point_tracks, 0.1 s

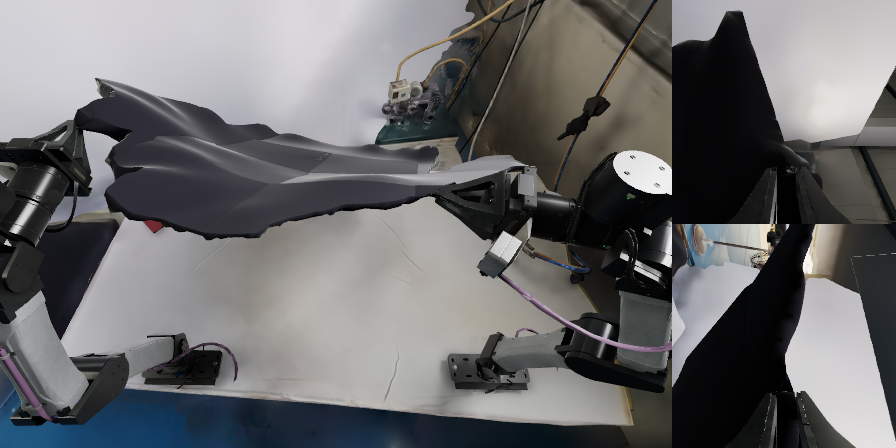R 146 -35 452, -96 -21 16, -3 -51 -86, 10. L -406 -143 531, 2 -85 52, -3 -52 -85, 9. Camera 992, -1 -54 -84
0: (544.5, 216.5, 0.434)
1: (444.6, 203.6, 0.465)
2: (450.3, 190.5, 0.440)
10: (34.7, 193.9, 0.468)
11: (65.4, 123.6, 0.519)
12: (78.4, 138.0, 0.544)

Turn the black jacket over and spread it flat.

0: (546.3, 217.1, 0.433)
1: (447.0, 201.8, 0.460)
2: (451.0, 193.0, 0.443)
10: (34.2, 193.7, 0.469)
11: (65.8, 125.9, 0.523)
12: (74.6, 135.7, 0.540)
